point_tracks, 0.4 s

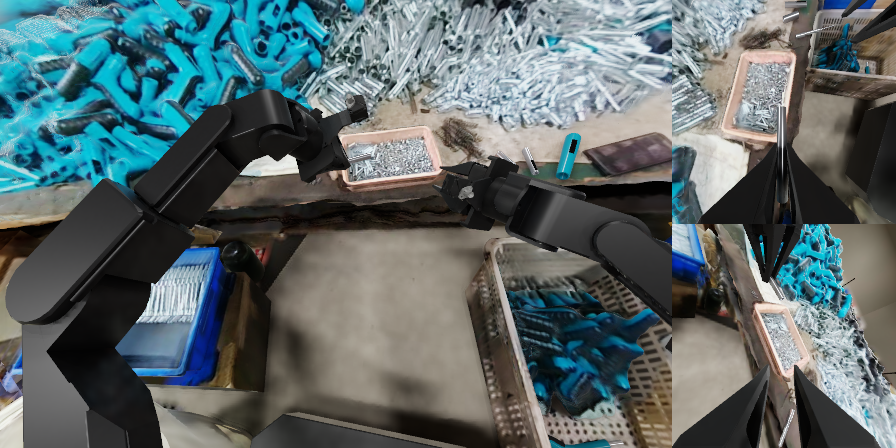R 174 -73 514, -53 -39 76, 29 -92 -26, 28. L 12 -108 556, 59 16 79, 26 89 -37, 10. Camera 1149, -8 -50 -86
0: (514.1, 204.0, 0.423)
1: (438.1, 192.8, 0.521)
2: (449.3, 164.7, 0.508)
10: (295.9, 136.5, 0.461)
11: (345.3, 169.4, 0.551)
12: (340.8, 155.5, 0.562)

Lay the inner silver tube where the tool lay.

0: (536.1, 197.1, 0.432)
1: (458.8, 186.7, 0.531)
2: (475.2, 161.1, 0.525)
10: (284.4, 145.1, 0.469)
11: (330.0, 167.9, 0.569)
12: (324.2, 160.2, 0.577)
